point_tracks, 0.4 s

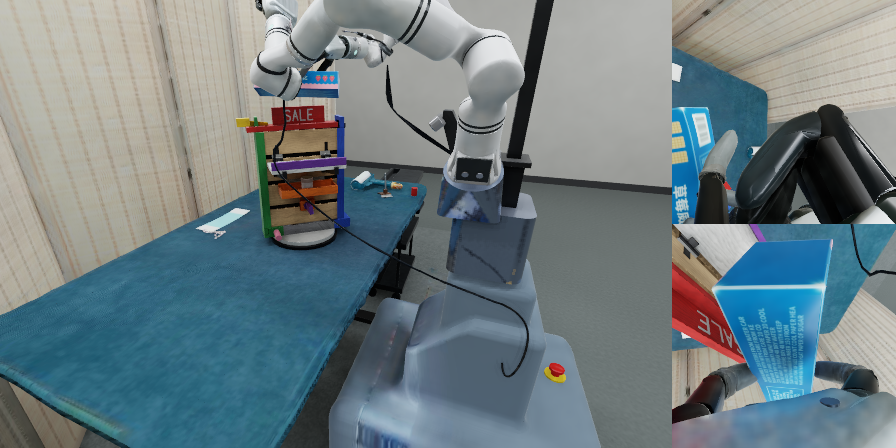R -79 -375 891, -54 83 11, -14 4 -99, 45, tips -3 91 127, -14 129 152, -15 87 76, -34 79 72, -51 80 66. L -154 -483 866, -24 3 97, 21 -97 8, 88, tips 6 71 142, 17 149 151, 21 87 84, 37 78 73, 54 80 67. Camera 486, -1 -92 -40
0: (330.5, 36.4, 0.878)
1: (308.0, 82.7, 0.923)
2: (302.1, 73.0, 0.858)
3: (-0.003, 0.091, 0.127)
4: (-0.014, 0.129, 0.152)
5: (-0.015, 0.087, 0.076)
6: (-0.034, 0.079, 0.072)
7: (-0.051, 0.080, 0.066)
10: (278.3, -1.3, 0.749)
11: (279.3, 10.5, 0.870)
12: (269.5, 50.6, 0.861)
13: (0.006, 0.071, 0.142)
14: (0.017, 0.149, 0.151)
15: (0.021, 0.087, 0.084)
16: (0.037, 0.078, 0.073)
17: (0.054, 0.080, 0.067)

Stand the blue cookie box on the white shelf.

0: (332.0, 51.3, 0.862)
1: (307.8, 95.5, 0.894)
2: (307.0, 94.2, 0.874)
3: (-0.003, 0.091, 0.128)
4: (-0.014, 0.128, 0.152)
10: (278.3, -1.3, 0.749)
11: (279.3, 10.3, 0.870)
12: (269.5, 50.8, 0.861)
13: (0.006, 0.072, 0.142)
16: (0.037, 0.078, 0.072)
